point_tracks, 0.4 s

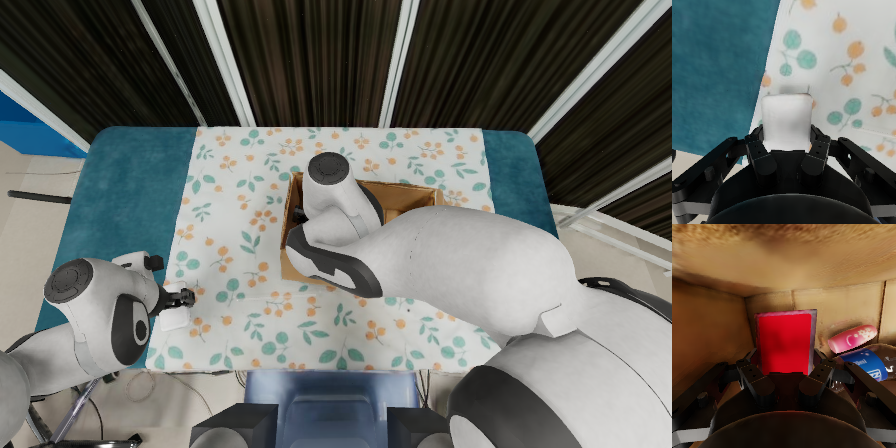R -39 12 837, -8 32 94, 98 22 1, 81. L -392 200 772, 0 36 93, 96 -25 10, 66. Camera 850, 1 -37 -93
0: (323.1, 212.3, 0.724)
1: (302.4, 224.3, 0.837)
2: (339.8, 232.7, 0.838)
10: (146.7, 300.0, 0.660)
11: (191.8, 302.0, 0.776)
12: (155.8, 311.9, 0.767)

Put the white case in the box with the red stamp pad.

0: (323.1, 216.5, 0.748)
1: (306.3, 228.2, 0.861)
2: (336.0, 234.9, 0.862)
10: (135.5, 291.9, 0.611)
11: (181.7, 296.5, 0.727)
12: (150.2, 305.0, 0.719)
